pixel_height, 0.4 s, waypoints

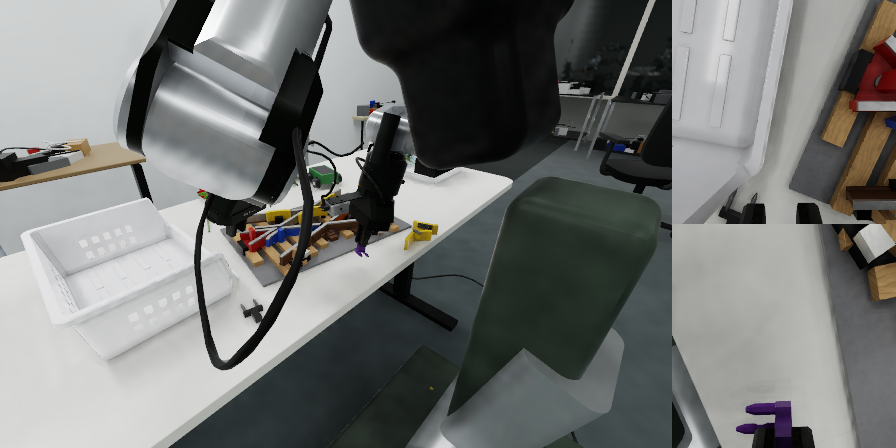R 60 378 617, -27 96 -13, -43 0 90, 10. L -199 305 547, -23 97 13, 53 1 85, 18. Camera 447, 0 48 88, 100 0 0

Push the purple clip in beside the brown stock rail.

R374227081500554499490 L237228142500500500499
